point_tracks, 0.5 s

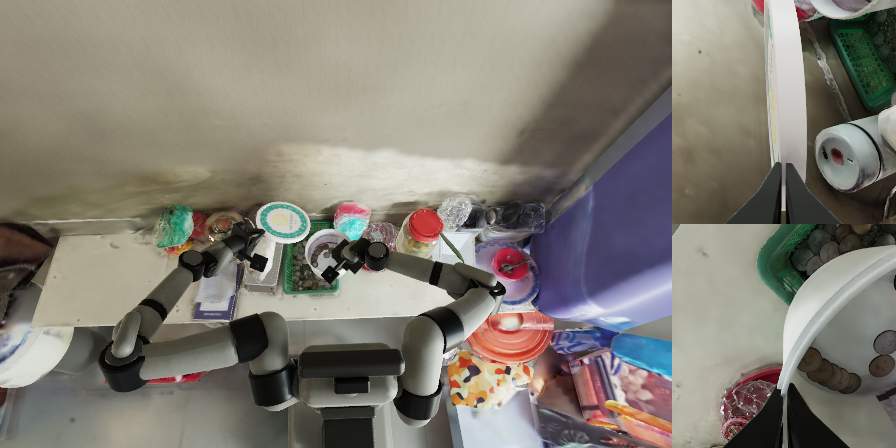R 33 138 1256, -10 45 89, -73 -64 24, 2. L -223 24 1135, 58 -33 74, -35 73 59, 2. Camera 1350, 1 -47 -89
0: (351.2, 252.1, 1.150)
1: (348.6, 268.2, 1.254)
2: (343.7, 263.7, 1.259)
10: (229.4, 247.3, 1.046)
11: (260.4, 234.8, 1.142)
12: (262.1, 229.5, 1.129)

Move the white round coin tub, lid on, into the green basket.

0: (335.4, 242.3, 1.168)
1: (334.4, 258.4, 1.273)
2: (330.0, 254.5, 1.278)
10: (229.3, 247.3, 1.046)
11: (260.4, 234.6, 1.141)
12: (261.9, 229.8, 1.129)
